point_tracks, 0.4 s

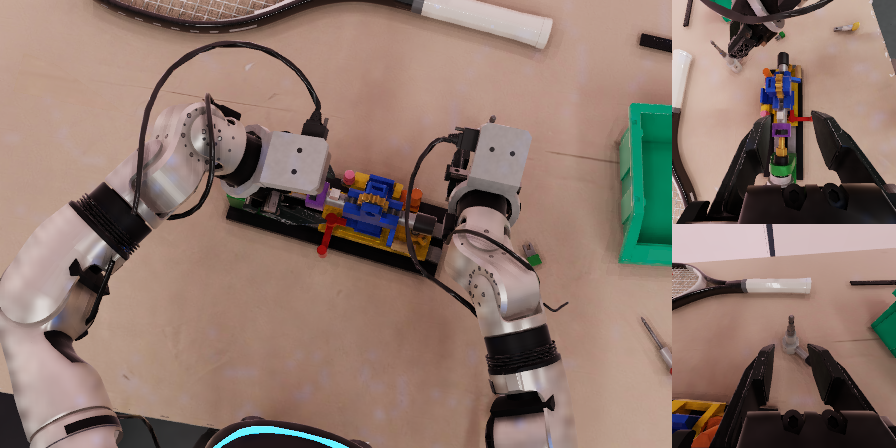R 165 -81 923, 17 -66 74, 98 21 -3, 37. L -14 -28 849, 70 29 65, -24 95 -17, 44. Camera 936, 0 -28 -96
0: (481.0, 221.5, 0.835)
1: (460.3, 145.3, 0.924)
2: (510.5, 156.0, 0.923)
10: (230.6, 155.0, 0.771)
11: (314.9, 226.1, 0.844)
12: (330.2, 166.5, 0.855)

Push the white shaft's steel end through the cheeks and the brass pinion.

0: (481.1, 221.6, 0.835)
1: (460.1, 145.3, 0.925)
2: (511.0, 156.3, 0.923)
10: (218.6, 157.7, 0.775)
11: (317.3, 224.2, 0.834)
12: (324.4, 164.5, 0.852)
